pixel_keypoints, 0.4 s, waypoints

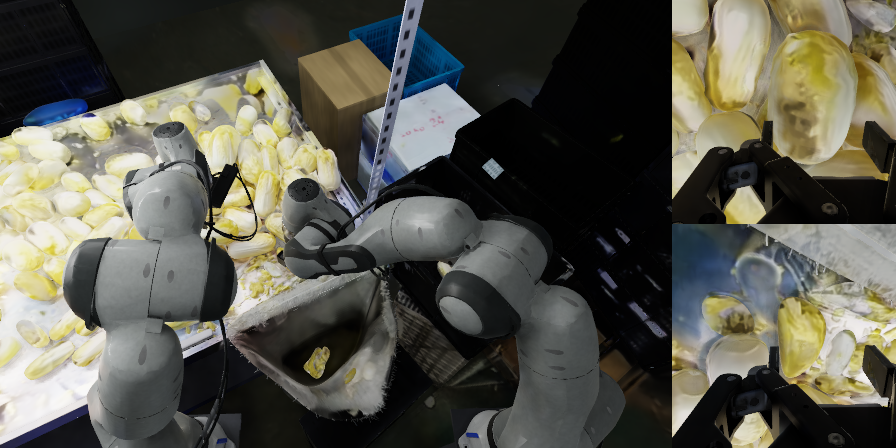R -117 85 1162, -14 47 87, -56 69 -46, 66. L -367 -21 1170, 0 55 84, -24 81 -53, 71. Camera 1121, 0 -55 -84

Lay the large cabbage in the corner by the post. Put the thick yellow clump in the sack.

R461516523467525523448560520 L362451500368506502379473498
